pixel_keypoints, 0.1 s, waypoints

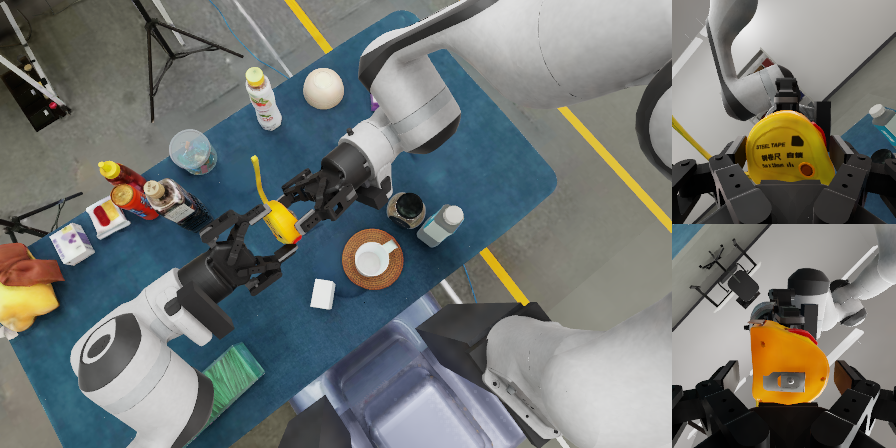R -78 -9 605, -72 64 -28, 56 30 -77, 85. L -91 9 597, 80 -59 13, 42 71 57, 72. Camera 985, 0 -21 -98

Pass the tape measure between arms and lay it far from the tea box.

R505423501436480497466506503 L378578500450525483433490520
